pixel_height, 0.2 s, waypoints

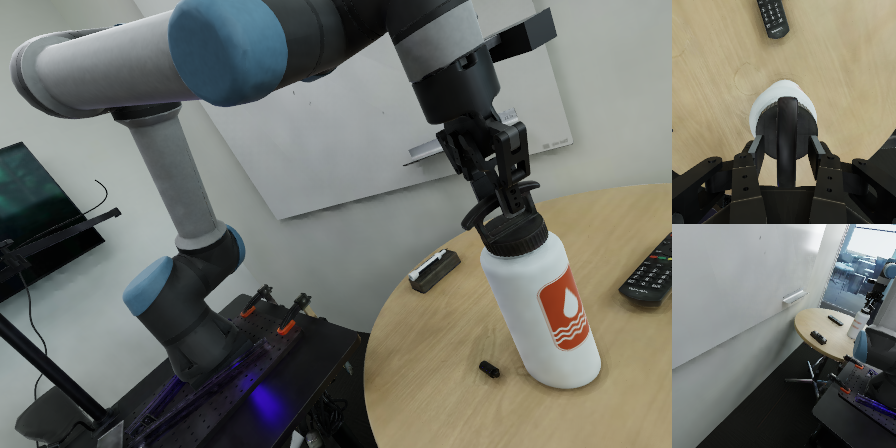R 113 175 357, 0 100 0, 15 0 -99, 40. Camera 455, -17 31 94, 88 48 0

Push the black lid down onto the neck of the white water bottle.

R490178304500500500501
